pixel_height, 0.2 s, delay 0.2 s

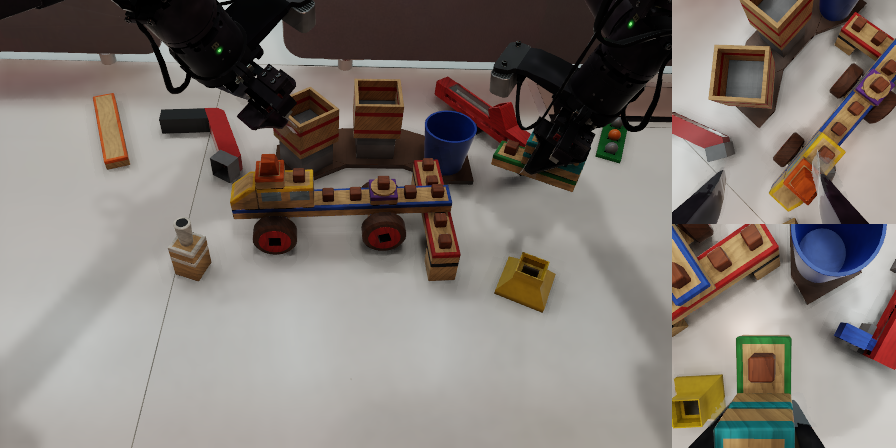R 240 421 494, -26 95 15, 51 1 86, 31. L -71 362 501, 34 86 39, 67 7 -74, 58. Camera 533, 2 74 68, 100 -2 0

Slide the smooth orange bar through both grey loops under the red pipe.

R502143127500476502469 L227096172507474497501
